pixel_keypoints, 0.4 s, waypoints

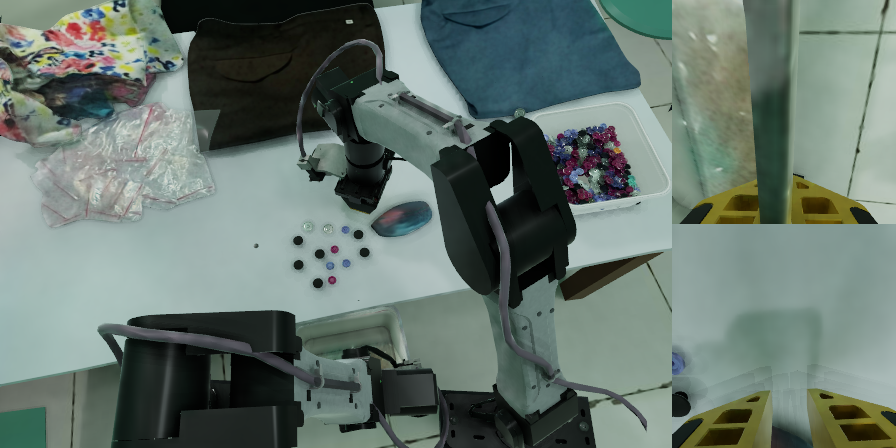R 52 -45 767, 8 44 90, 36 -85 38, 16. L 31 271 746, 2 30 95, 19 94 -30, 3. Camera 709, -5 -40 -91

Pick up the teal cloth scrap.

R550398432553505422543416466 L519748506518750506516733504
